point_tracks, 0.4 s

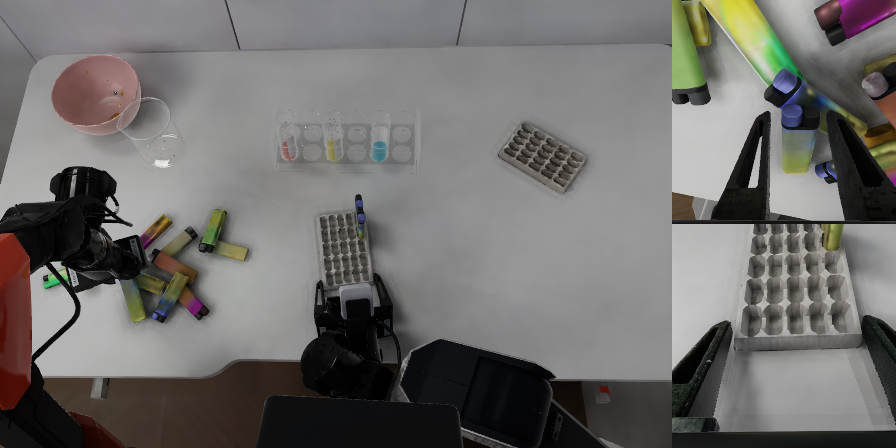R 20 92 890, -10 -71 70, 99 -12 2, 77. L -321 79 890, 1 30 95, 94 -33 10, 31. Camera 868, -4 -40 -92
0: (358.7, 352.7, 0.806)
1: (317.0, 288.5, 0.890)
2: (380.9, 280.8, 0.891)
10: (91.9, 256.2, 0.775)
11: (140.3, 270.3, 0.892)
12: (107.7, 281.8, 0.887)

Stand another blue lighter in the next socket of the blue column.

0: (359.4, 353.0, 0.807)
1: (321.6, 289.1, 0.891)
2: (377.8, 281.8, 0.892)
10: (93.7, 257.1, 0.779)
11: (132.0, 275.3, 0.894)
12: (119.1, 279.8, 0.892)
